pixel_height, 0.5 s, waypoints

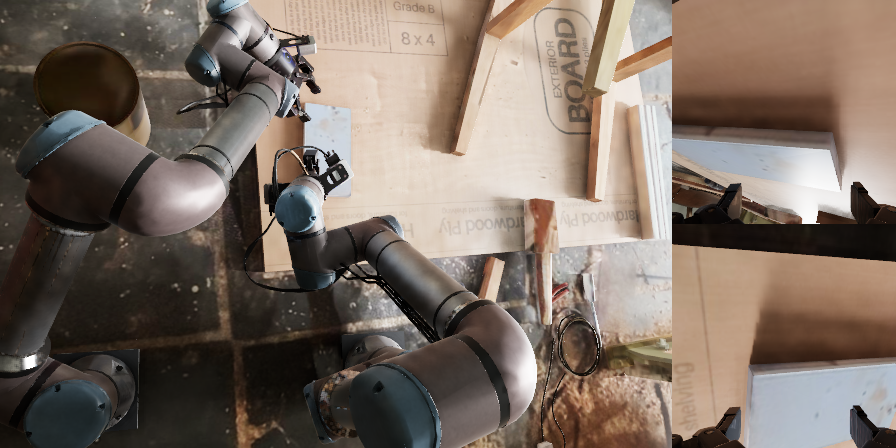R 254 1053 267, 32 86 40, -13 -38 92, 88. L 248 1058 450, 73 54 -41, 33 24 91, 87. Camera 1136, 27 95 15, 96 -28 0

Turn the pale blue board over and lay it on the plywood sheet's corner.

R314180072499500500500 L313110067500500500500
